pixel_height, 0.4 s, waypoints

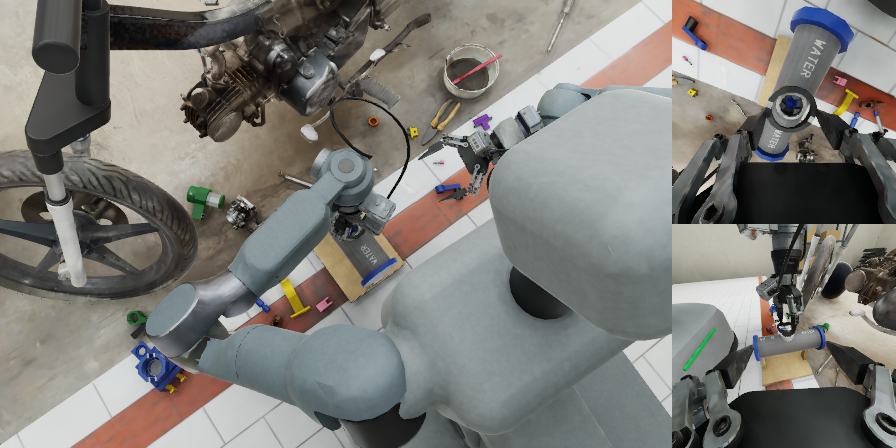R 195 1069 371, -86 34 -38, -40 0 91, 101. L 33 1154 299, 5 100 -1, -51 2 -86, 66. Camera 1376, 0 97 25, 100 0 0

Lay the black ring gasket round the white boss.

R431181299498502498501 L351226212499503503459
